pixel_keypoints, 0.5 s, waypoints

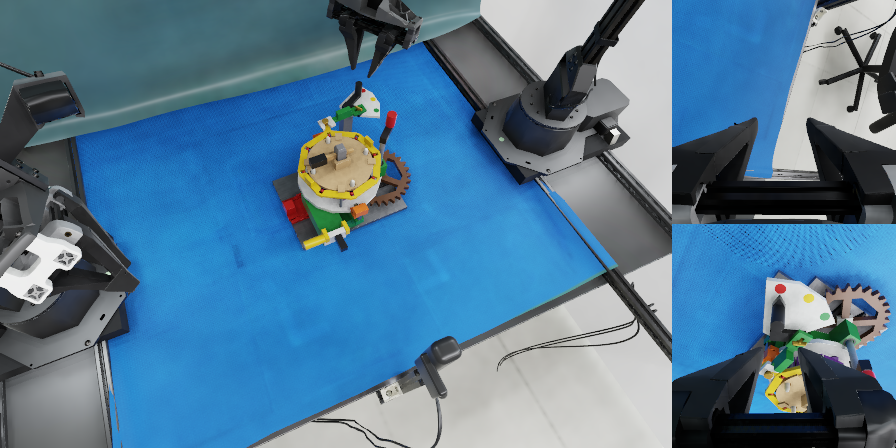R 50 -286 675, -16 62 77, 87 45 -19, 27. L -206 45 364, 55 50 67, 59 35 -73, 37. Camera 646, 2 -46 -89

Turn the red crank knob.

R553160409527272424551277438 L144470500293591495283550504
